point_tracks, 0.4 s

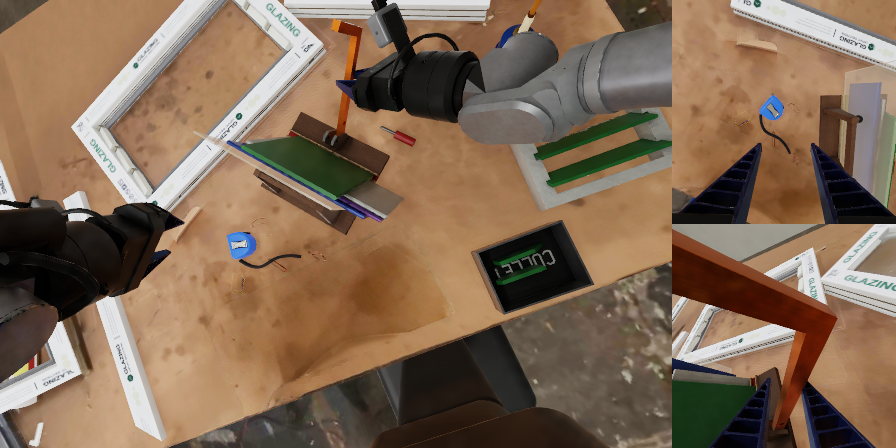R 18 -258 592, -68 -39 62, 69 -62 37, 31. L -250 20 506, 5 -15 99, 47 -87 -16, 51. Camera 692, -22 -8 -97
0: (400.4, 87.8, 0.517)
1: (336.2, 84.9, 0.582)
2: (355.8, 71.8, 0.601)
10: (115.0, 256.8, 0.388)
11: (179.8, 216.7, 0.501)
12: (161.6, 257.3, 0.512)

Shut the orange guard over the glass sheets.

0: (383.4, 107.0, 0.498)
1: (317.9, 112.0, 0.566)
2: (333.5, 91.3, 0.578)
10: (115.1, 256.9, 0.388)
11: (180.0, 216.4, 0.501)
12: (161.5, 257.7, 0.512)
